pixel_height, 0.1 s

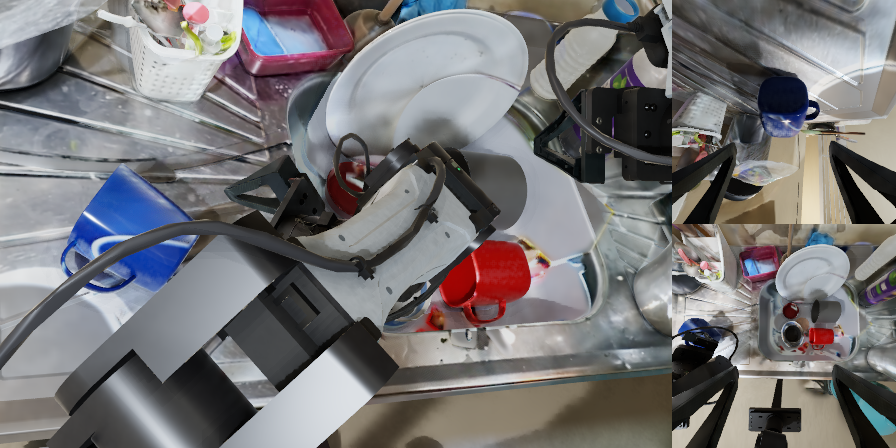R 398 389 376, -13 88 46, 97 1 25, 98. L 134 581 328, -58 73 35, -39 13 -91, 98. Camera 695, 34 79 50, 92 -40 0

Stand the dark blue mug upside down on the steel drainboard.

L208236099499504498500
